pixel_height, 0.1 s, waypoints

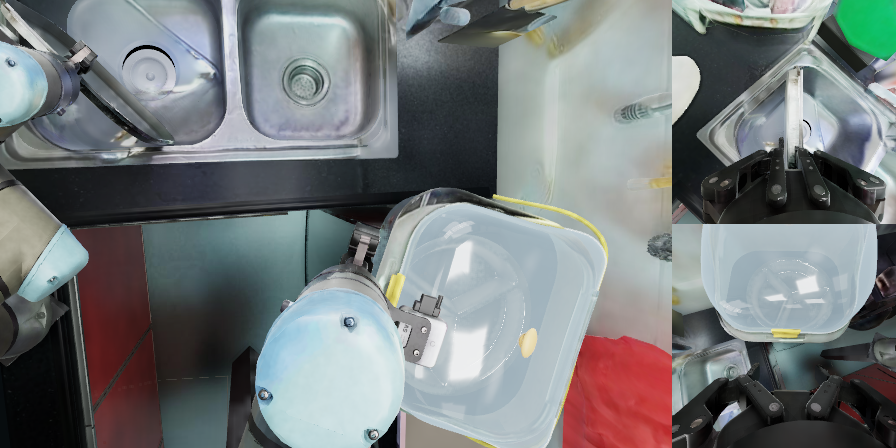R 120 504 -122, 26 96 -9, -31 0 -95, 88. L -265 763 164, -11 96 24, 71 -10 70, 16. Camera 865, 20 98 -9, 98 -20 0

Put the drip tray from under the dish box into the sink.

R348285361500499500500 L079082073494500506484
